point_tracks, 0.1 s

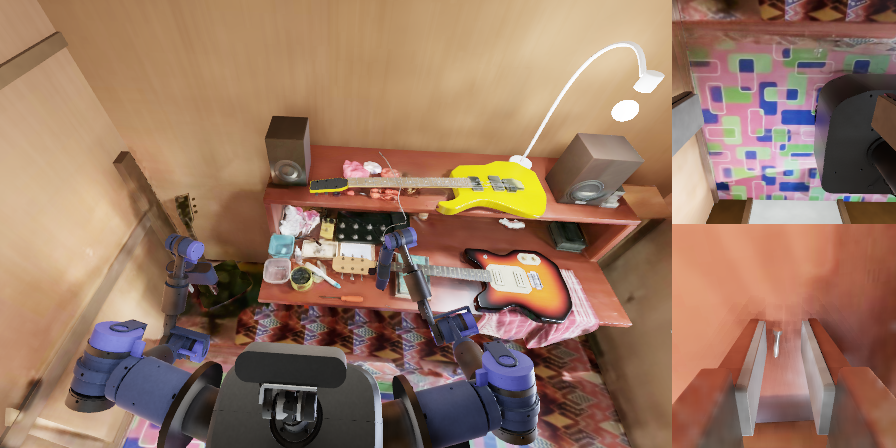R 191 258 1349, -2 63 78, 18 -76 62, 18. L -525 262 1219, -2 66 75, 100 6 -2, 90. Camera 1220, 2 -63 -77
0: (383.2, 268.6, 1.255)
1: (379.1, 286.6, 1.337)
2: (379.9, 279.0, 1.360)
10: (193.6, 274.0, 1.128)
11: (217.3, 291.0, 1.217)
12: (189.9, 289.4, 1.220)

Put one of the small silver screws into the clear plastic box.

0: (382.9, 268.5, 1.257)
1: (379.1, 286.7, 1.337)
2: (379.8, 279.1, 1.361)
10: (194.4, 274.1, 1.129)
11: (218.1, 291.2, 1.218)
12: (190.7, 289.5, 1.221)
